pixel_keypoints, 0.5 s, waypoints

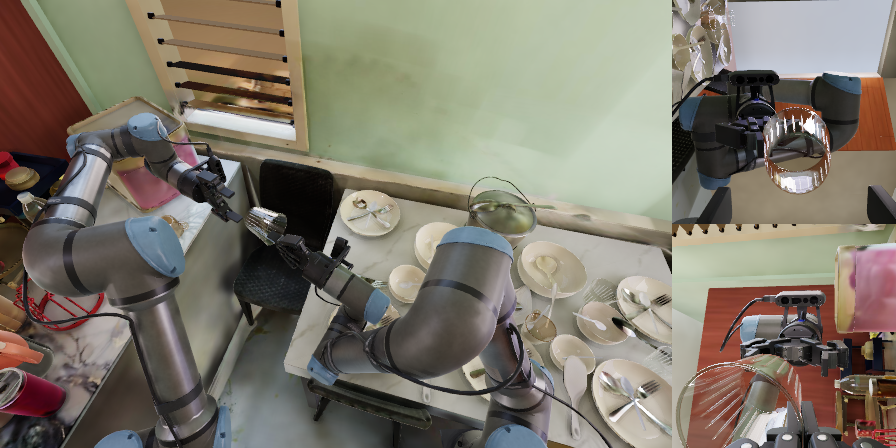R -156 32 819, -82 -54 18, -17 54 82, 4. L -250 -39 832, 84 43 -34, 1 -64 -77, 88. Camera 953, 1 -63 -78

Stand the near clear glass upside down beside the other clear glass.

R476560500438517504438522497 L388464471
